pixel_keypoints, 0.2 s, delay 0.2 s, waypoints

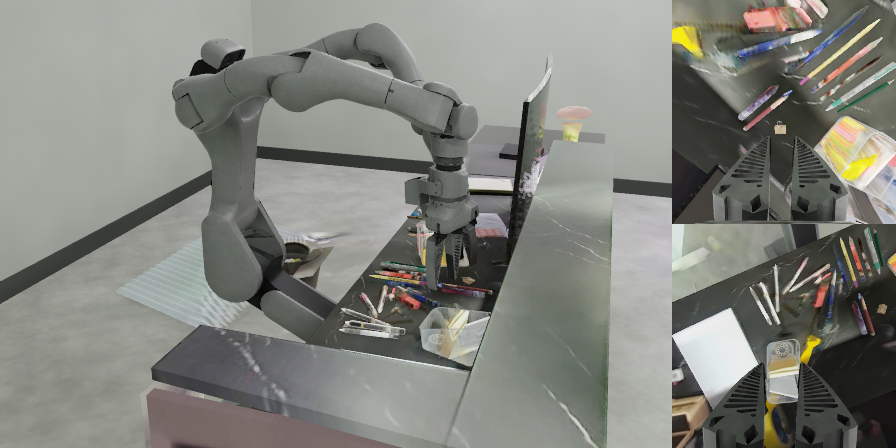R 223 111 1552, 0 94 34, 67 -26 69, 60. L 332 84 1894, 23 88 40, -50 -24 83, 40. Base. Camera 797, 0 -94 -34

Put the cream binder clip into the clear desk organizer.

R608499500594589499617569501 L621491500620547501638559498 B500500500
